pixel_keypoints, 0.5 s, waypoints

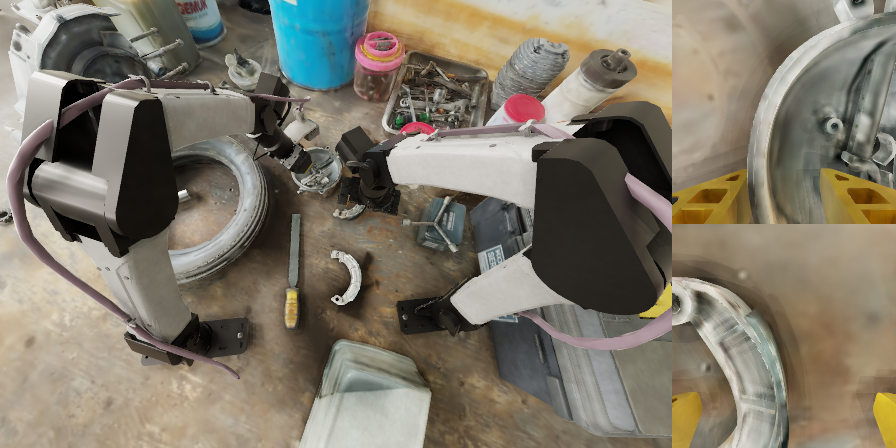R 83 -57 585, 4 16 99, 98 20 -7, 93. L -101 -174 613, 32 13 94, 72 61 -33, 34. Camera 542, 5 -35 -94

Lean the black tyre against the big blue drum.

R532421398500439414547454428 L412334296453379344439367338
